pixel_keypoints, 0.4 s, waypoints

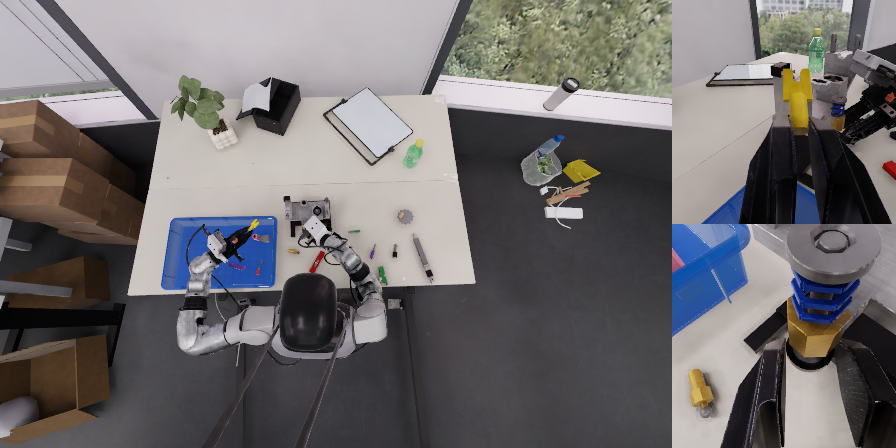R -100 13 1023, -62 -37 69, 67 -70 24, 26. L -264 21 890, 74 -62 26, 66 72 -20, 9. Camera 1053, 1 -30 -95

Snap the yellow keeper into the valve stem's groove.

R492527499469511501475501498 L380548500415513501411507499
